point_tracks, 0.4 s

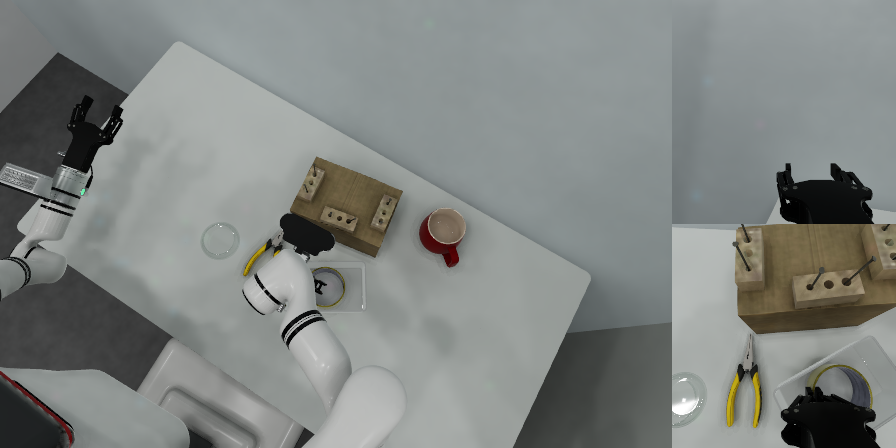R -58 114 945, 8 10 99, 89 43 -12, 6. L -473 -234 910, 33 -93 14, 94 32 -14, 62. Camera 986, 1 -28 -96
0: (298.8, 280.1, 0.826)
1: (303.0, 275.9, 0.946)
2: (313.7, 281.3, 0.943)
10: (77.3, 162.3, 0.894)
11: (119.4, 113.7, 0.905)
12: (84.2, 102.3, 0.916)

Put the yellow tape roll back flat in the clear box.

0: (298.1, 279.6, 0.822)
1: (294.0, 271.2, 0.945)
2: (321.5, 285.2, 0.937)
